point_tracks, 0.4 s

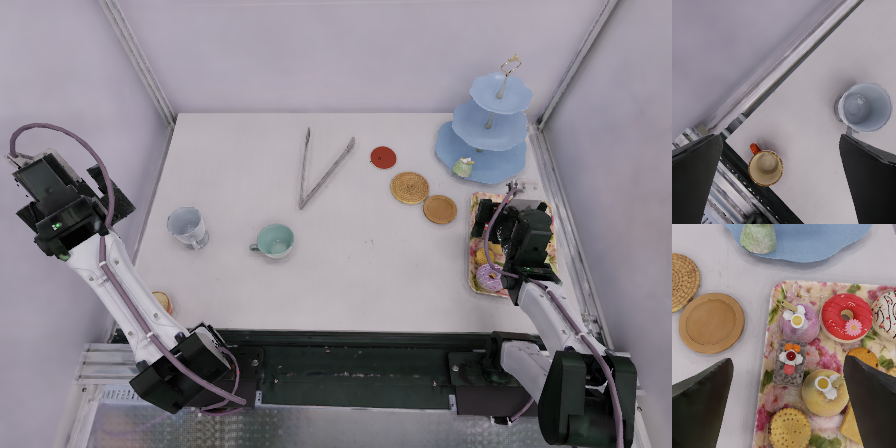R 376 -18 942, 10 -62 78, 99 6 -8, 80. L -458 -8 758, -54 -15 83, 70 -62 35, 86. Camera 941, -2 -50 -86
0: (509.0, 251.0, 0.849)
1: (475.2, 215.1, 0.946)
2: (519.1, 217.6, 0.938)
10: (95.1, 230.1, 0.658)
11: (117.5, 203.0, 0.776)
12: (65.8, 237.7, 0.739)

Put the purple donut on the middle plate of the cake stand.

0: (546.5, 291.6, 0.800)
1: (485.5, 268.2, 0.888)
2: (522.9, 250.3, 0.906)
10: (95.1, 230.1, 0.658)
11: (117.5, 203.0, 0.776)
12: (65.7, 237.8, 0.739)
